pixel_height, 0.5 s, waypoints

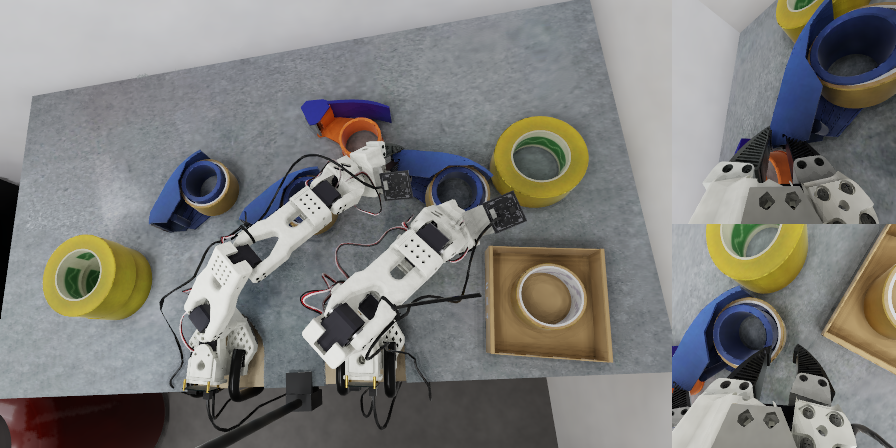R 67 632 153, 32 88 35, 35 23 -91, 22. L -24 631 264, 61 58 55, 12 62 -78, 7. Camera 700, -19 95 25, 98 19 0

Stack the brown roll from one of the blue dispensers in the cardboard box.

R466226069500500501501 L393156059504501503493
